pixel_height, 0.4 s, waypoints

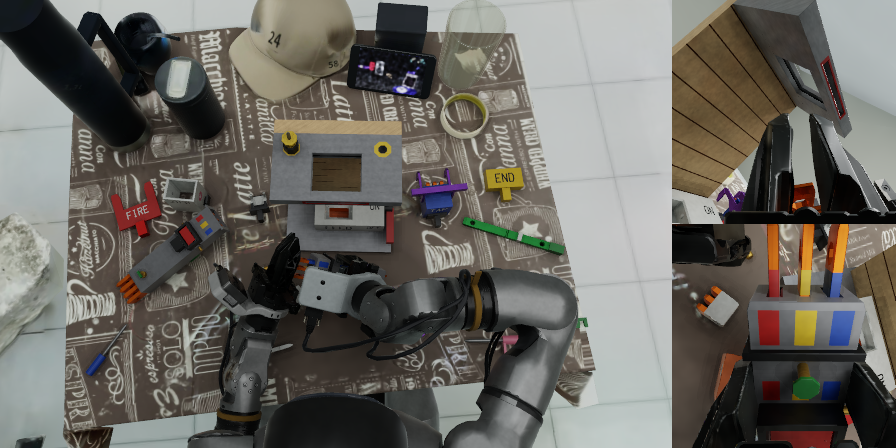R -15 754 137, -42 78 45, 28 -36 89, 44. L -74 694 171, 38 -48 79, 39 -70 -60, 11. Camera 873, -2 96 27, 100 2 0

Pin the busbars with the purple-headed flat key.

R335275119501495499456 L258266159502500545538
